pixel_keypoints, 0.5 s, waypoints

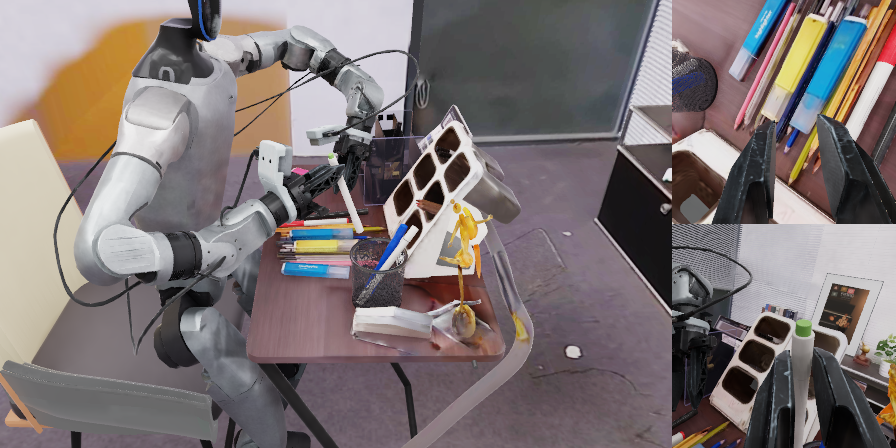R 0 -83 869, 75 -54 38, 58 28 -76, 11. L 11 -63 1072, -26 97 0, -47 -13 88, 21. Camera 654, -1 -82 -57

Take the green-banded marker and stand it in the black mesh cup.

R459441459539424446544434453 L505378510499455565504472564
